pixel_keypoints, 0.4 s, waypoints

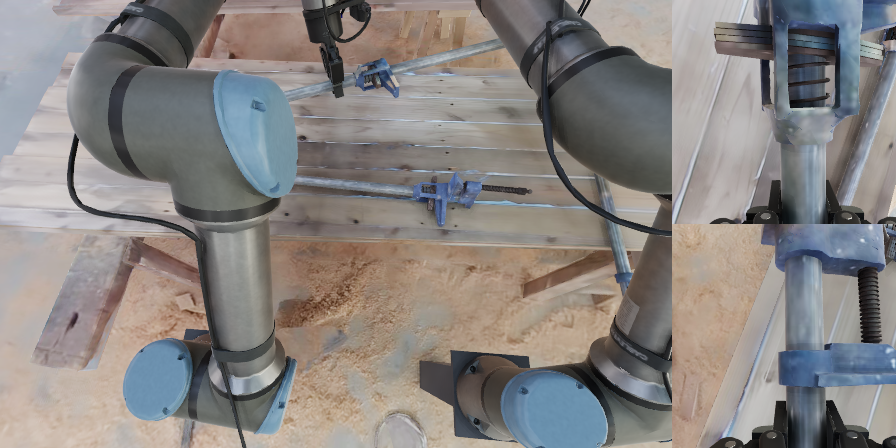R 434 -451 789, 31 28 91, 28 89 -37, 26. L 3 -322 767, 20 70 69, 22 65 -72, 26. Camera 758, -4 -36 -93

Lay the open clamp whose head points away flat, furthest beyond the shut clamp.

R624205576622261557623269570 L445216626456293625456289599
